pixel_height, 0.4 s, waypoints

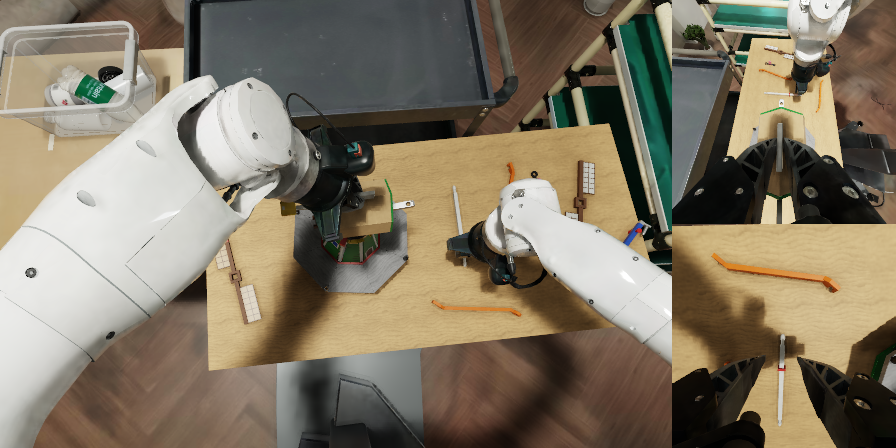R 282 790 142, 3 100 -1, -100 3 -6, 39. L 28 533 173, 50 86 6, 13 -1 -99, 6. Camera 861, 0 97 24, 100 0 0

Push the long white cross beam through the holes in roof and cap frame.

R474248070498500498501 L355195328500500500494
